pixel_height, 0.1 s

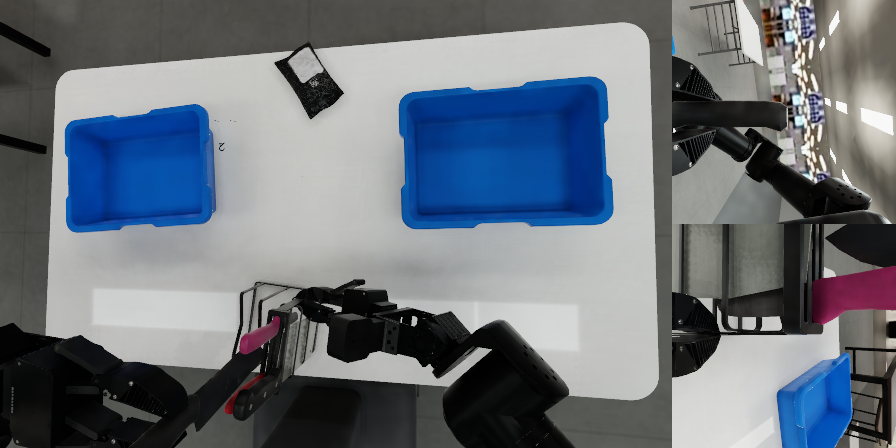R -160 602 -101, -87 48 9, 10 0 99, 2. L -199 294 -158, 99 -5 -14, -13 13 -98, 26. Camera 702, -18 98 4, 98 18 0

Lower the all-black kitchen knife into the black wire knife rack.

R306300101500500500498 L173420403500500500474
